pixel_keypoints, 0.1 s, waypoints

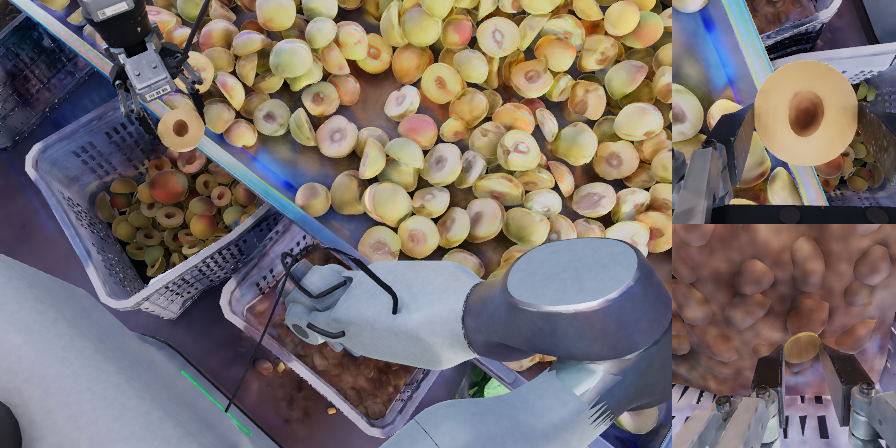R -60 158 970, -16 19 97, -63 74 -25, 24. L -213 -130 731, 19 61 77, -87 46 -15, 62. Camera 1160, -1 -32 -95

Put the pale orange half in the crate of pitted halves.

R474628500473618499460642501 L281259496300388496351350496
